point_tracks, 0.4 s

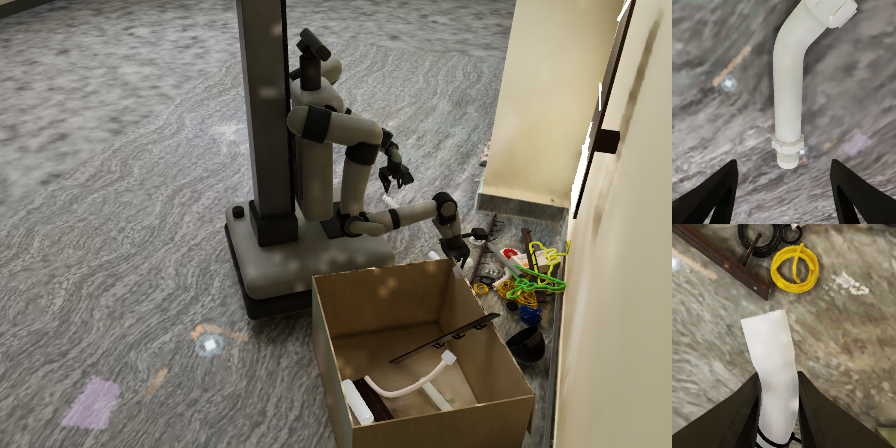R 395 132 1906, 28 76 59, 24 54 -81, 23. L 227 -142 2358, 0 82 57, -87 28 -40, 58. Base. Camera 1297, 0 -83 -56
0: (452.5, 237.3, 1.835)
1: (456.0, 261.1, 1.923)
2: (461.4, 269.0, 1.888)
10: (394.6, 161.8, 2.289)
11: (384.8, 190.8, 2.342)
12: (401.1, 185.8, 2.373)
base: (0.000, 0.000, 0.000)

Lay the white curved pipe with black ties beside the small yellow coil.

0: (470.6, 254.8, 1.804)
1: (474.9, 280.7, 1.882)
2: (477.5, 284.6, 1.865)
10: (393.9, 167.6, 2.307)
11: (384.2, 196.4, 2.358)
12: (400.3, 191.5, 2.389)
